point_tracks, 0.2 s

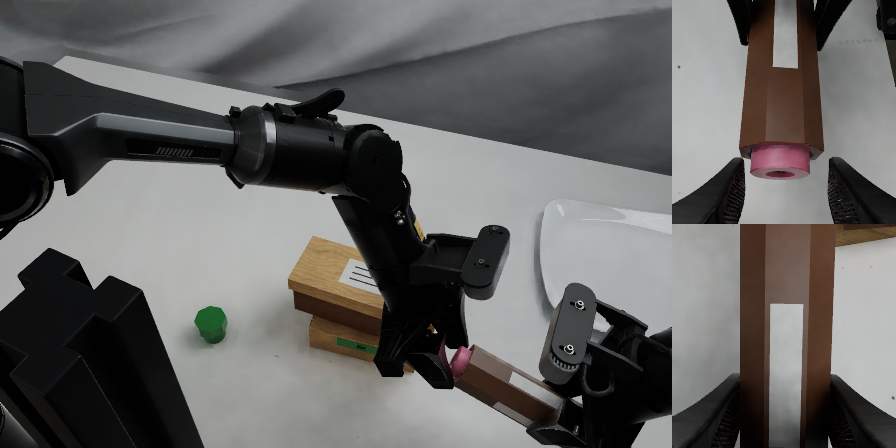R 199 173 532, -41 48 78, 46 -63 63, 42. L 108 129 548, 43 82 39, -44 56 -70, 43. Camera 616, 0 -70 -72
0: (659.3, 374.3, 0.439)
1: (542.1, 438.1, 0.512)
2: (556.9, 382.6, 0.551)
10: (400.3, 258.9, 0.502)
11: (438.1, 382.9, 0.526)
12: (457.7, 334.8, 0.571)

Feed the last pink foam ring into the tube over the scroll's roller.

0: (658.4, 374.1, 0.439)
1: (542.9, 432.9, 0.516)
2: (554.8, 387.1, 0.548)
10: (363.8, 234.8, 0.505)
11: (401.1, 358.4, 0.532)
12: (424.7, 310.8, 0.576)
